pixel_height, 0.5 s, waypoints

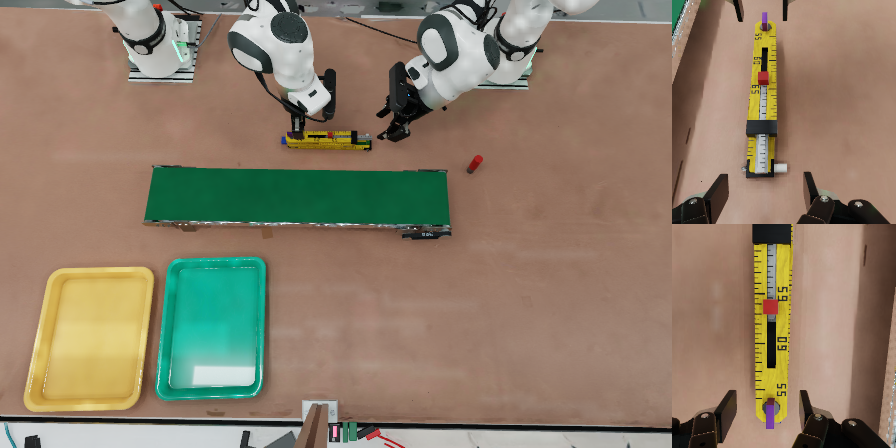R -85 950 592, 0 100 1, 0 1 -100, 56. L 132 955 600, -57 82 1, 1 -1 100, 66. Camera 1036, 1 95 32, 100 -1 0

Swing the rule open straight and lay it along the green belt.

R301127086500500500499 L377131070499499501501
